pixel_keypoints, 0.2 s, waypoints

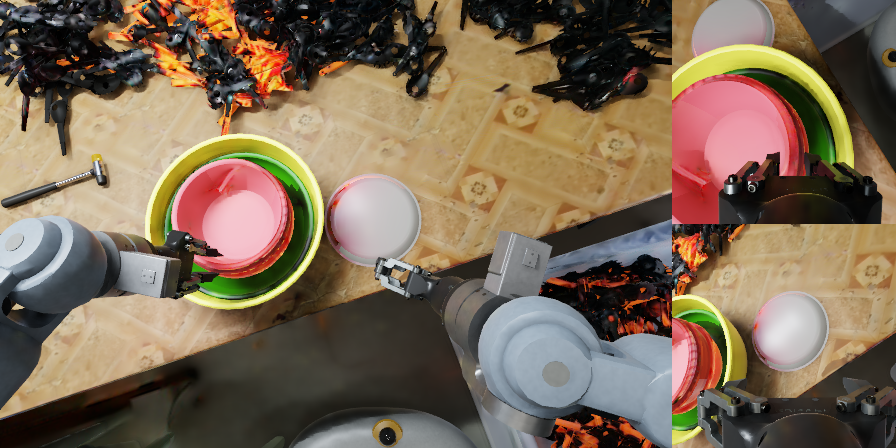R 103 66 685, -22 -14 97, 92 29 25, 102. L -187 63 768, 33 7 94, -16 99 -2, 27. Camera 865, -7 -25 -96

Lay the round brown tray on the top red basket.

R611605501533551501613589501 L316560455368585462373535462
